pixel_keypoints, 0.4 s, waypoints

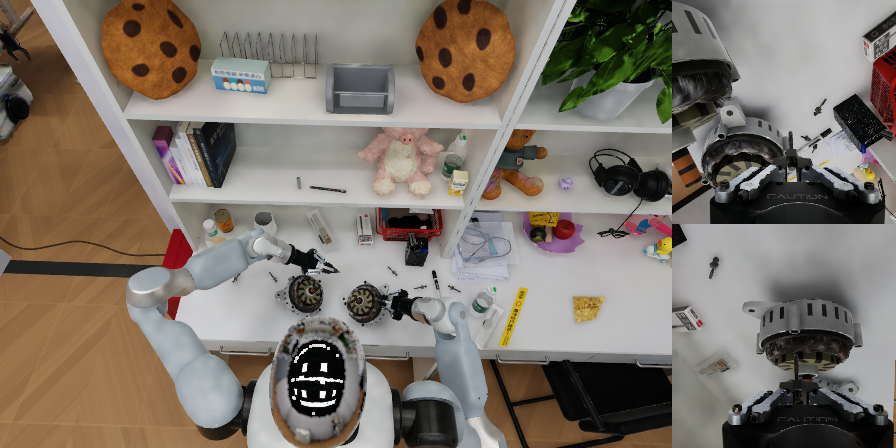R 137 245 1293, -53 2 85, -31 93 -22, 10. L -3 161 1380, 83 34 44, 34 -94 8, 10. Camera 1368, 1 -57 -82

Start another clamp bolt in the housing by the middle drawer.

R568622504545609503543618505 L482553498514570488511577488
